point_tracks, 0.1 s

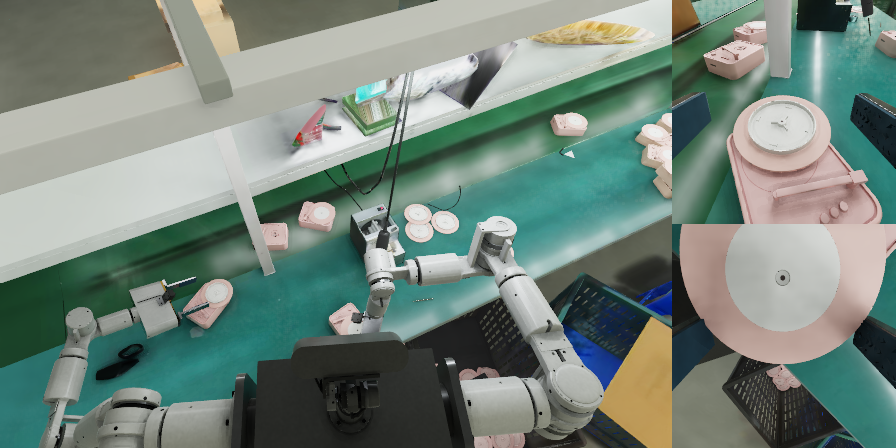R 96 327 1184, -4 55 83, 27 -80 54, 91. L -436 218 1244, 78 -25 58, 56 69 -46, 93. Camera 1254, -1 -56 -83
0: (372.6, 318.6, 1.084)
1: (363.6, 350.4, 1.154)
2: (372.0, 315.6, 1.214)
10: (158.9, 306.6, 1.175)
11: (205.5, 306.7, 1.218)
12: (191.3, 279.2, 1.270)

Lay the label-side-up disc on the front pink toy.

0: (372.6, 320.1, 1.093)
1: (363.9, 350.7, 1.165)
2: (371.8, 317.8, 1.222)
10: (158.9, 306.6, 1.175)
11: (205.6, 306.9, 1.218)
12: (191.3, 279.1, 1.270)
